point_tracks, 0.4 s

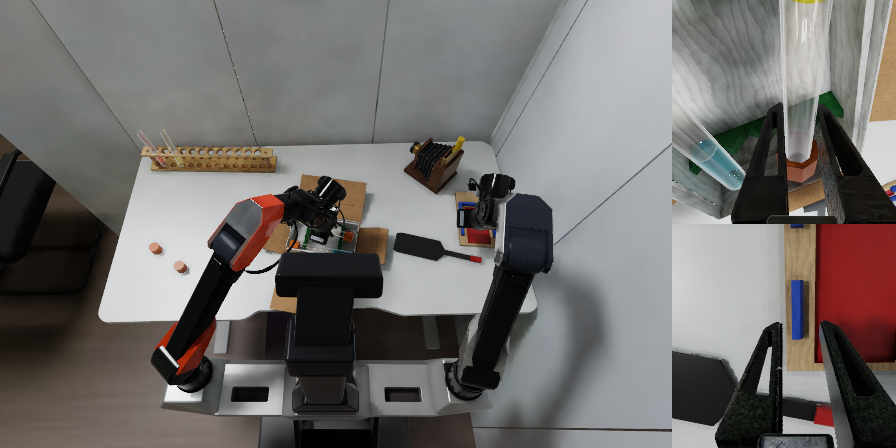R 374 -7 1041, 4 6 100, 100 6 -4, 19. L -9 20 1072, 27 26 93, 35 -92 15, 17. Camera 986, -1 -48 -88
0: (484.7, 218.4, 0.922)
1: (462.1, 221.1, 1.042)
2: (476.3, 222.0, 1.040)
10: (319.9, 219.7, 0.961)
11: (335.1, 225.1, 1.075)
12: (330.5, 236.9, 1.069)

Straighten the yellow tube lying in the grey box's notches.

0: (484.6, 218.3, 0.922)
1: (461.9, 221.0, 1.042)
2: (476.3, 221.9, 1.040)
10: (320.9, 227.4, 0.956)
11: (334.3, 224.6, 1.071)
12: (333.1, 231.4, 1.072)
